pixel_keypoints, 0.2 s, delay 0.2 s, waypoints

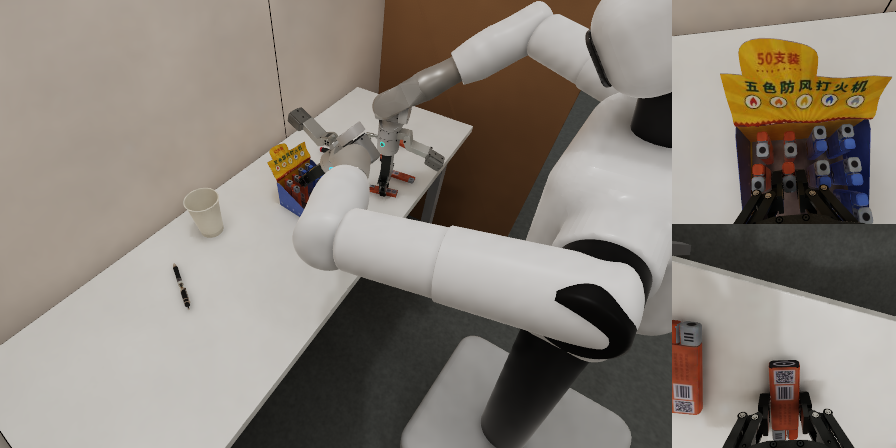R 139 -101 1085, 1 67 74, -31 71 -63, 26. L -85 -117 999, -51 18 84, 64 -57 51, 12. Camera 750, -1 -67 -74

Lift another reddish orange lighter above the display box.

R552398500549444493547452508 L491419508472436504467441510
